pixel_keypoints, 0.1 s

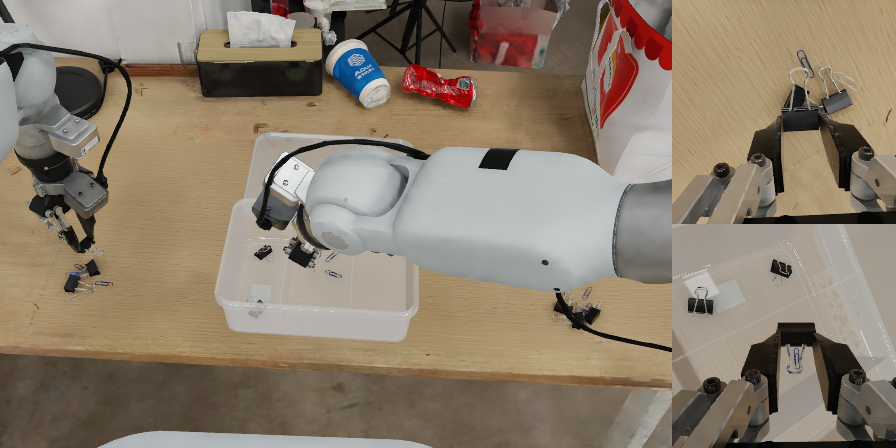R -46 24 956, -20 17 96, 48 -84 25, 23. L -366 24 1026, -1 66 75, -50 65 -57, 23. Camera 865, 1 -66 -75

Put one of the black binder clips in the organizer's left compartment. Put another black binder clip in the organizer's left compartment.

R452519502435543505444526499 L229437498246530505257517492
